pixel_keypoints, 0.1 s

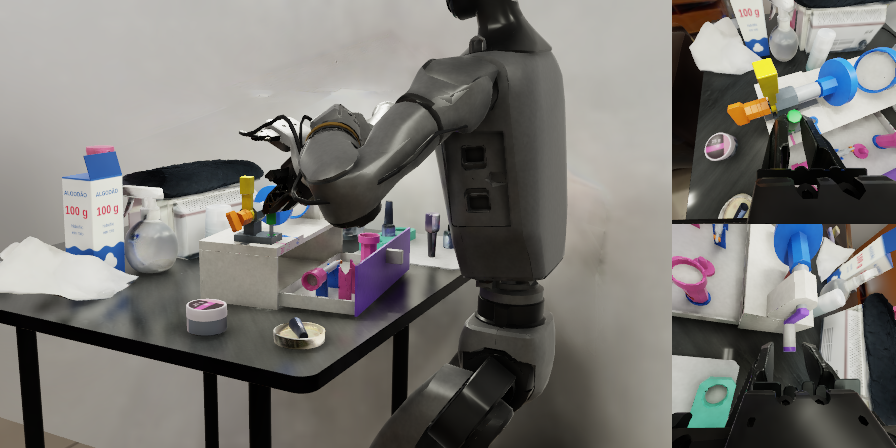R -12 -54 1356, -59 76 -28, -81 -56 19, 32. L -87 -22 1091, -61 50 62, 64 -15 75, 13. Camera 340, 1 -98 -21

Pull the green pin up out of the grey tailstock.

R533377500506467500480440501 L489407499442477494432479503
